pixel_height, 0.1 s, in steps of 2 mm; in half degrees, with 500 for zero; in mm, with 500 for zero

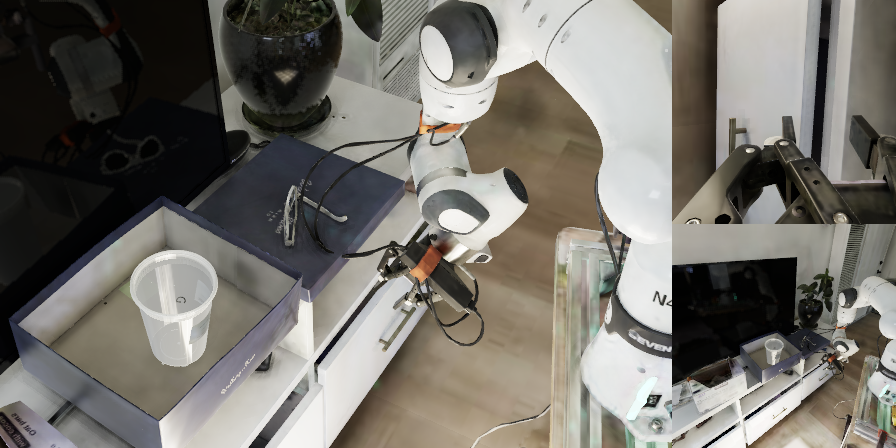R 98 1156 1058, -58 81 5, -74 -55 39, 45. Camera 1490, 0 68 73, 100 0 0

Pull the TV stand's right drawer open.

R386301153505510497500
